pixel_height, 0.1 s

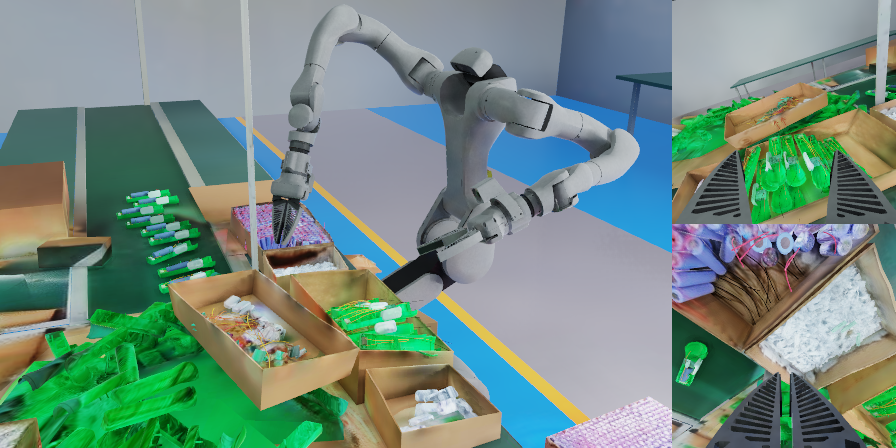R -148 688 1764, -19 89 -41, 91 0 -42, 11. L 212 592 1435, -89 35 -30, -21 28 94, 119. Camera 818, 0 34 94, 100 0 0

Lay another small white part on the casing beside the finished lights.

R301242131501482500499 L432253226500500500500
